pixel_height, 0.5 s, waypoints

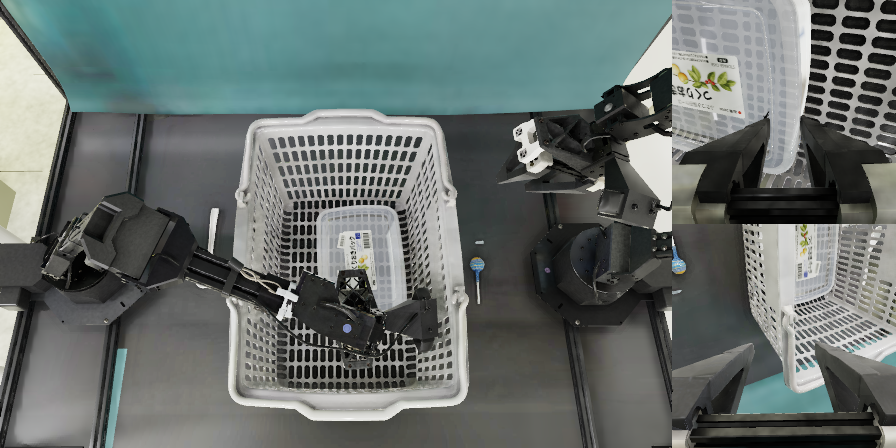R 246 628 333, -50 86 -4, -86 -50 -1, 43. L 22 891 220, -2 94 34, 6 34 -94, 22. Camera 992, -1 92 40, 100 1 0

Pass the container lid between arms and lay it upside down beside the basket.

R449160404502503532501 L341269266511501441478
